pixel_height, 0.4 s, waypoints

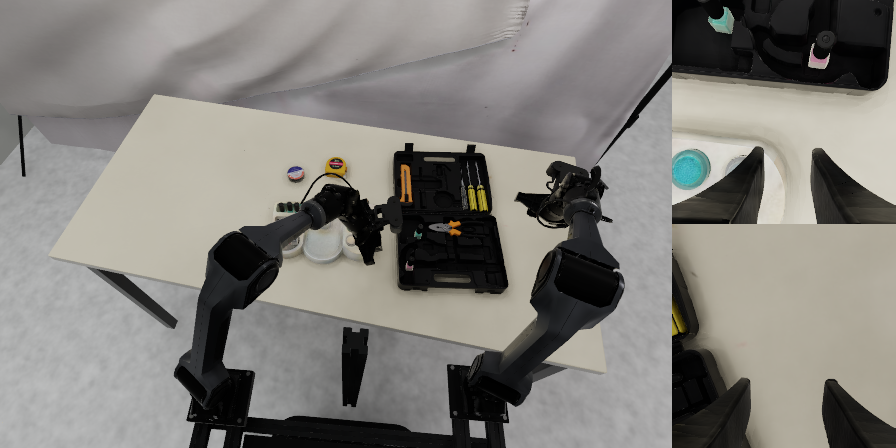R 491 825 513, 18 93 33, 89 0 -46, 40. L 86 856 457, 39 92 4, 3 3 -100, 24. Camera 962, -1 86 51, 100 2 0

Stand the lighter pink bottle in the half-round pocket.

R543215137500500500501 L406252092499507504501
